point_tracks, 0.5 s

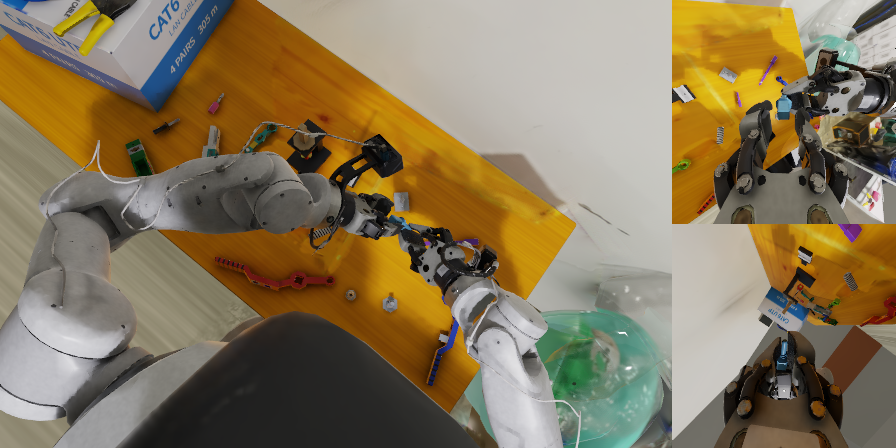R 136 9 827, -43 -61 67, -51 77 38, 8. L 92 -4 788, 73 16 67, 46 61 -65, 29. Camera 1039, 0 -25 -97
0: (451.0, 274.6, 0.747)
1: (415.9, 223.1, 0.822)
2: (407.1, 235.0, 0.832)
10: (339.3, 209.1, 0.708)
11: (397.5, 230.8, 0.772)
12: (382.2, 213.4, 0.804)

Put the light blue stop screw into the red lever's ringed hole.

0: (451.0, 274.6, 0.747)
1: (414.7, 224.8, 0.823)
2: (408.3, 233.3, 0.831)
10: (343.6, 210.3, 0.714)
11: (396.9, 226.7, 0.787)
12: (389.7, 218.5, 0.802)
